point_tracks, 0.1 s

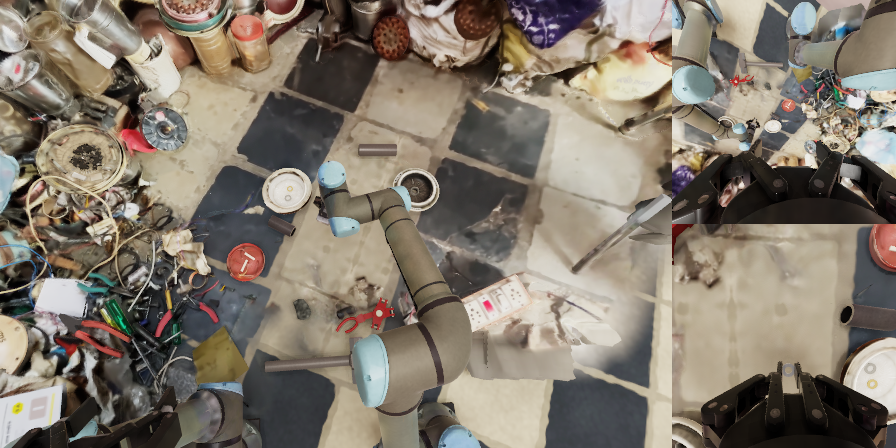R -10 -35 1139, 0 31 95, -94 -33 10, 21. L -240 208 381, -6 -18 98, -99 9 -4, 87. Camera 1151, 0 -31 -95
0: (333.0, 201.5, 1.025)
1: (338.6, 216.0, 1.137)
2: (327.7, 212.2, 1.141)
10: (50.8, 503.4, 0.263)
11: (86.9, 404.4, 0.379)
12: (179.1, 394.0, 0.383)

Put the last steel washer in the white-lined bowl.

0: (328.2, 196.7, 1.027)
1: (333.9, 211.3, 1.140)
2: (323.3, 207.4, 1.144)
